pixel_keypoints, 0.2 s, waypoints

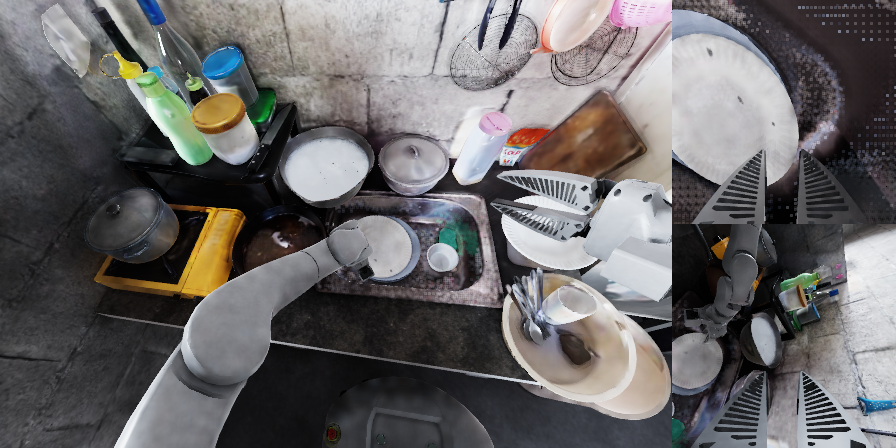R 270 -52 434, -59 -39 70, -11 -83 -55, 39. L 46 84 913, 3 12 99, -87 49 -3, 42. Base. Camera 764, -8 -51 -86

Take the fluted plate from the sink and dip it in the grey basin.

R765494500665477503674423497 L514535503505545502523529502 B500500500
